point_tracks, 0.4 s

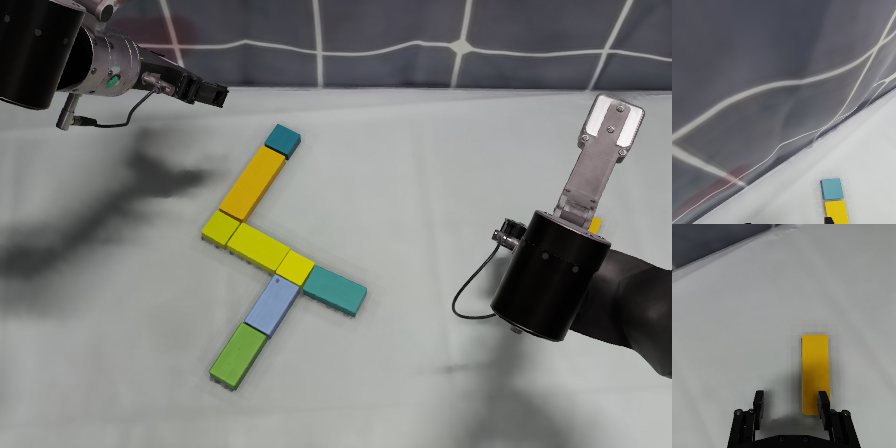R 209 21 879, 23 -7 97, 89 42 -18, 52. L -151 -147 876, 29 -8 95, 86 45 -22, 70. Camera 852, 0 -45 -90
0: (546.9, 258.0, 0.762)
1: (513.0, 229.7, 0.885)
2: (580.0, 260.1, 0.872)
10: (121.3, 65.6, 0.761)
11: (221.8, 95.3, 0.866)
12: (147.2, 57.9, 0.886)

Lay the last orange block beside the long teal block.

0: (567.2, 261.8, 0.762)
1: (532.9, 231.5, 0.885)
2: (600.9, 261.5, 0.871)
10: (121.2, 65.6, 0.761)
11: (222.2, 95.4, 0.866)
12: (146.9, 57.8, 0.886)
